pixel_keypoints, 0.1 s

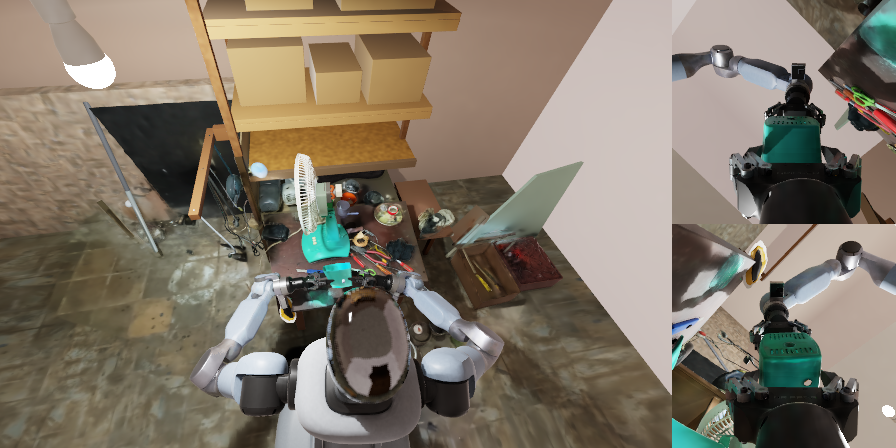R 45 213 1171, -96 -20 -17, 14 14 -98, 86. L -11 220 1169, 98 -18 -1, -2 -14 99, 86. Camera 1216, 2 -62 -78

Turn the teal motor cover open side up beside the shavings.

R541574511512567506516586523 L472578511500567505501585522
